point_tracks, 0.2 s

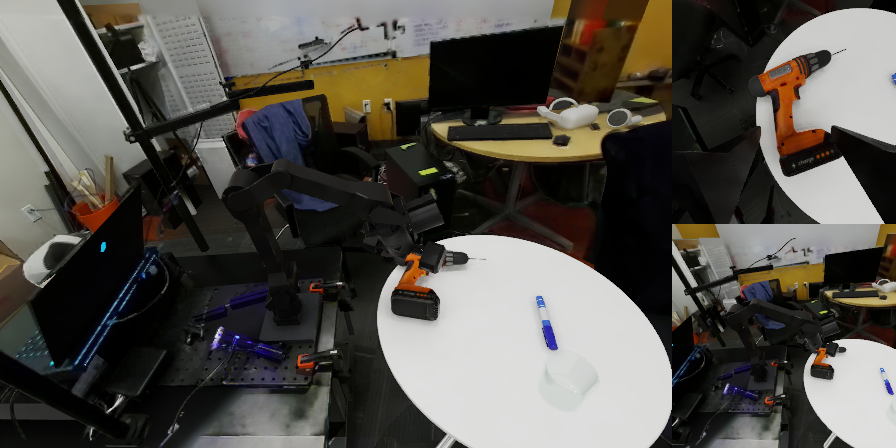R 180 88 759, 42 45 79, 79 24 -56, 79. Camera 706, -16 -77 -62
0: (396.2, 239.4, 0.664)
1: (390.9, 253.5, 0.786)
2: (428.2, 265.8, 0.731)

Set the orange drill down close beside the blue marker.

0: (396.9, 240.7, 0.669)
1: (390.5, 255.2, 0.791)
2: (428.0, 266.6, 0.738)
